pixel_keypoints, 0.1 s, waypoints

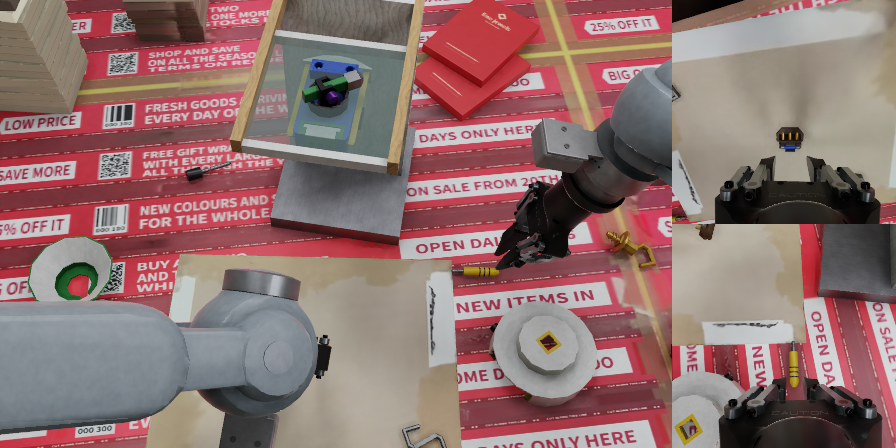R 203 42 901, -33 47 82, 5 -86 51, 19. L -46 142 829, 6 16 98, -99 -15 8, 36. Camera 840, 0 -51 -86

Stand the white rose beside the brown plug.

R741487471684609457674520482 L445688500436681500484693500
